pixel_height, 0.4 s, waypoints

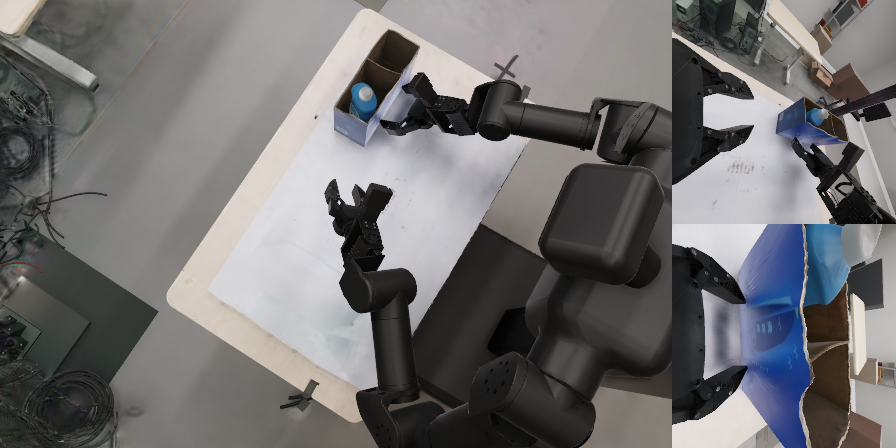R 152 1424 614, -63 67 39, 54 1 84, 108. L 29 1290 347, -14 64 76, 92 37 -14, 51. Camera 1442, 1 98 20, 100 -1 0

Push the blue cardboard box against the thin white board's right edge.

R378097020500500500500 L344187152500500500499
